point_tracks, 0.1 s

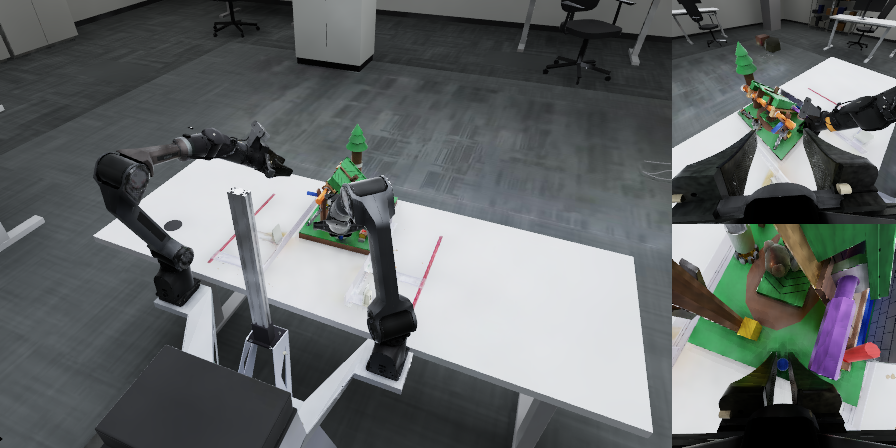R 15 31 1379, 1 36 93, 100 0 -1, 14. L -147 -163 1247, 78 18 60, 42 57 -71, 59. Camera 926, -1 -78 -62
0: (340.6, 219.8, 1.266)
1: (335.2, 233.8, 1.379)
2: (346.2, 233.8, 1.378)
10: (245.3, 154.2, 1.174)
11: (288.5, 172.8, 1.219)
12: (279.0, 159.4, 1.275)

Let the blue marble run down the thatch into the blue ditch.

0: (339.8, 214.2, 1.253)
1: (335.1, 228.9, 1.365)
2: (344.6, 228.9, 1.364)
10: (245.3, 154.2, 1.175)
11: (288.5, 172.9, 1.219)
12: (279.0, 159.4, 1.275)
